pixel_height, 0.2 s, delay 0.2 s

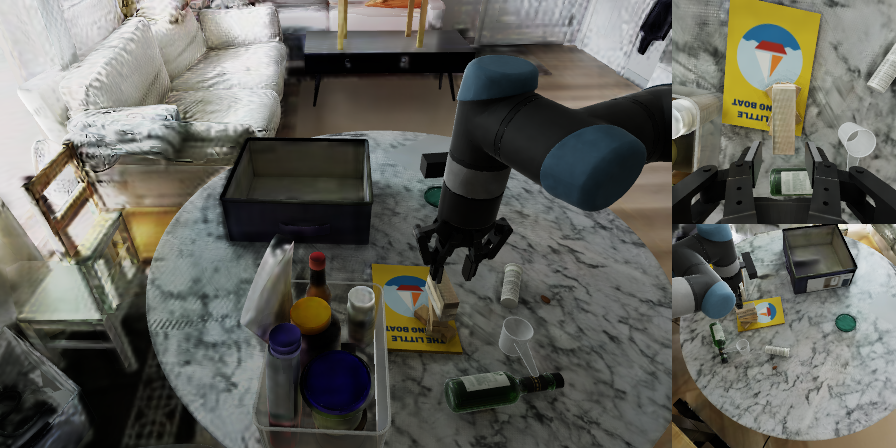R 175 451 453, 1 100 0, 99 -1 12, 38. Camera 613, 0 63 78, 100 0 0

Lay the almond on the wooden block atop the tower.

R454269165501500500499
